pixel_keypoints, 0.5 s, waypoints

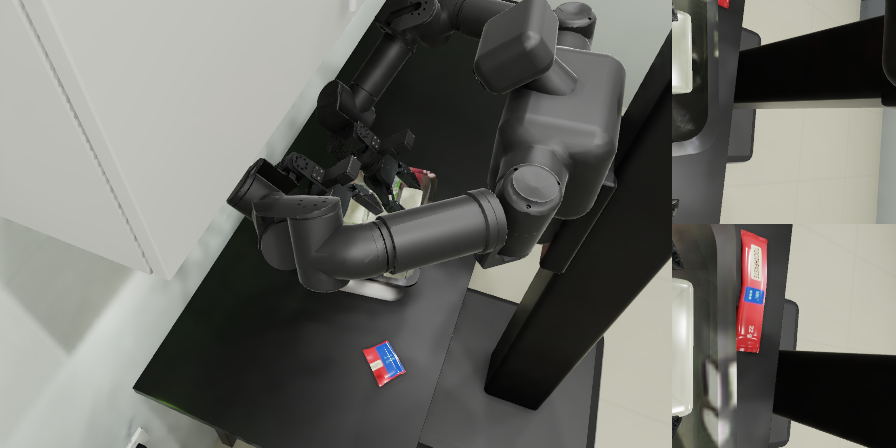R 192 -40 1353, 68 57 46, -26 78 -58, 92. L 93 29 1164, 77 52 37, -25 78 -58, 108. Camera 1167, 1 -60 -80

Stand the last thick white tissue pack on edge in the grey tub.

R547399483583422483575470485 L501475500538556502550488499
